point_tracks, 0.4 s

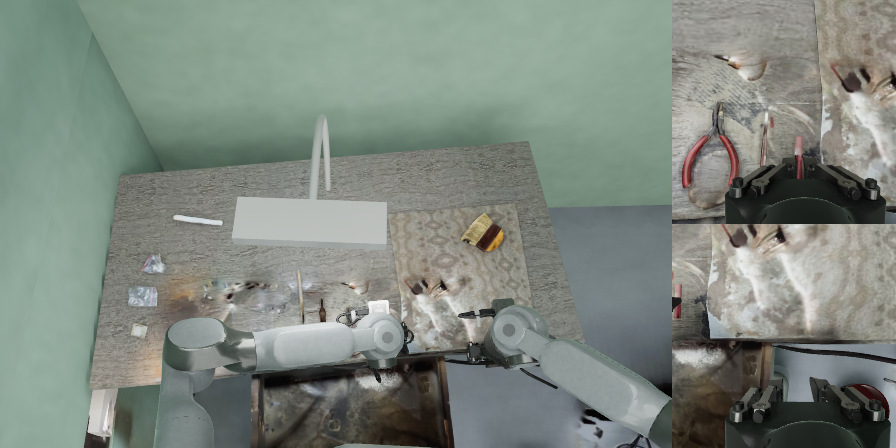R 319 302 1299, -3 37 93, 99 -8 7, 31. L 130 256 1403, 14 10 99, 98 -13 -13, 8. Camera 1406, -1 -45 -89
0: (492.8, 349.2, 1.188)
1: (466.3, 359.2, 1.298)
2: (488.6, 357.1, 1.301)
10: (386.8, 333.8, 1.285)
11: (395.4, 328.7, 1.401)
12: (383.8, 329.9, 1.405)

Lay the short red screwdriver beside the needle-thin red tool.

0: (492.7, 349.3, 1.188)
1: (466.1, 359.3, 1.298)
2: (488.7, 357.1, 1.301)
10: (386.3, 336.1, 1.303)
11: (398.3, 331.0, 1.418)
12: (380.1, 332.6, 1.424)
